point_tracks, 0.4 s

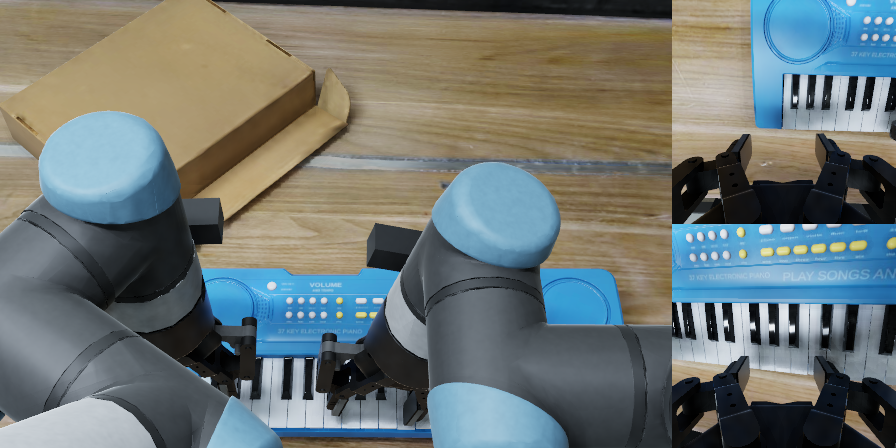R 35 158 807, -24 57 78, 97 17 18, 57. L -126 137 774, 3 60 80, 100 -4 -1, 57. Camera 794, 0 -60 -80
0: (418.2, 339.5, 0.713)
1: (332.7, 398.6, 0.800)
2: (417.8, 410.4, 0.814)
10: (159.3, 312.5, 0.678)
11: (231.6, 385.4, 0.774)
12: (139.7, 388.4, 0.775)

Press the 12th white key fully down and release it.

0: (416.5, 345.5, 0.719)
1: (331.8, 403.8, 0.806)
2: (416.4, 415.5, 0.820)
10: (159.1, 312.7, 0.678)
11: (231.8, 385.4, 0.774)
12: (139.5, 388.6, 0.775)
